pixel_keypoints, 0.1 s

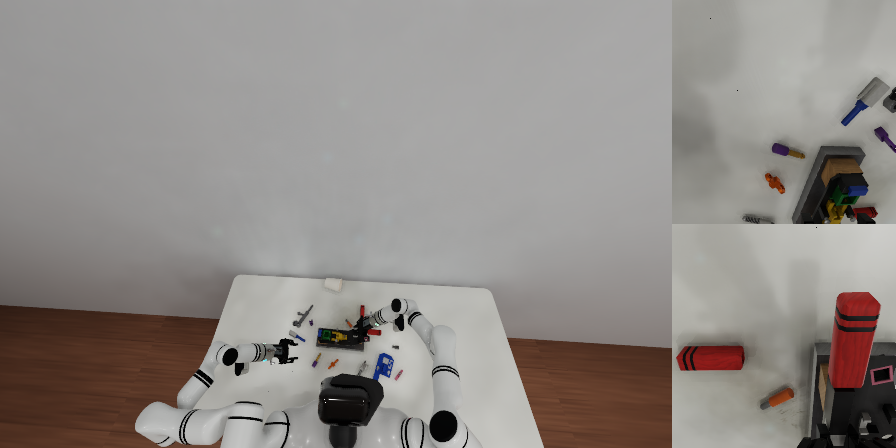R 93 481 1246, -50 53 69, -10 75 -65, 14. L -167 509 1088, 63 34 70, -8 -86 50, 43. Camera 1338, 0 -66 -75

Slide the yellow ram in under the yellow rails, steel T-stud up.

R537646499522654496522660503 L435689500458675503459706497
